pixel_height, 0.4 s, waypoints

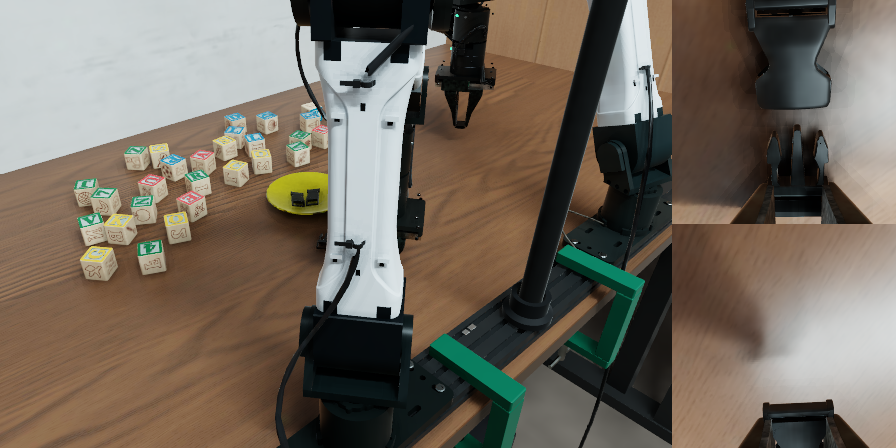R 231 411 941, 2 100 -6, 97 -4 -26, 18. L 55 443 549, -1 100 -2, 98 1 -18, 18. Camera 456, 0 56 83, 100 0 0

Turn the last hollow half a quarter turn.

R459123041502415505482 L377274011498499500482
